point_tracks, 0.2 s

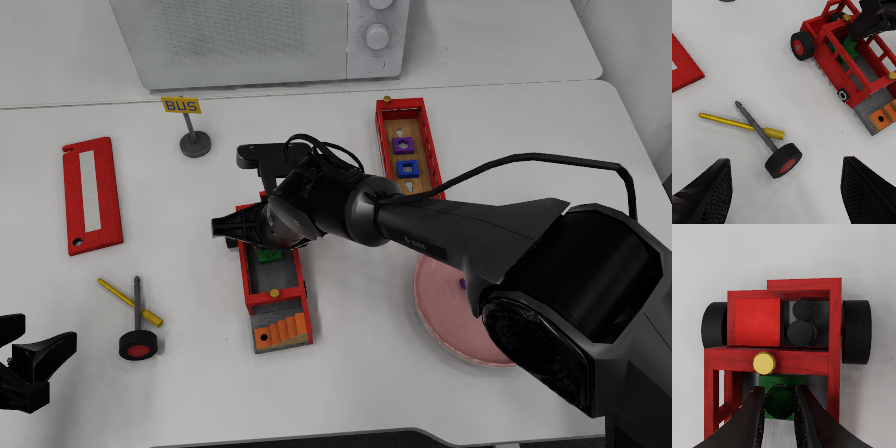R -83 12 720, -27 19 95, 96 -6 28, 16. L -293 110 540, 36 -20 91, 92 22 -31, 59. Camera 693, 0 -53 -85
0: (289.8, 214.9, 0.606)
1: (259.0, 234.1, 0.715)
2: (285.8, 232.4, 0.725)
10: (-91.8, 394.2, 0.431)
11: (69.5, 347.5, 0.528)
12: (9.2, 324.4, 0.552)

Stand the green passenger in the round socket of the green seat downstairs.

0: (290.0, 214.7, 0.607)
1: (261.3, 233.8, 0.716)
2: (283.9, 232.5, 0.724)
10: (-91.8, 394.0, 0.431)
11: (70.0, 347.4, 0.527)
12: (8.8, 324.0, 0.553)
